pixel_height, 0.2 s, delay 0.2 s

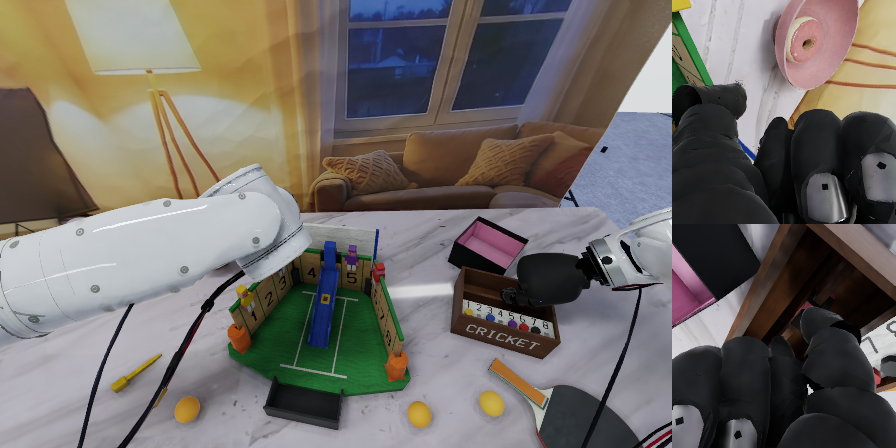R 367 536 345, 12 98 18, 89 -2 -45, 22, tips -54 -114 190, -43 -145 199, -50 -116 104, -25 -109 113, -14 -106 107. L -141 399 382, -39 92 10, 4 -9 99, 30, tips -22 118 209, -9 146 209, -23 116 122, -2 109 119, 11 106 111. Camera 619, -1 69 72, 100 2 0

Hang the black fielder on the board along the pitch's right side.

R521298072498498500503t501499500i500500500 L261237220500500500502t501500500
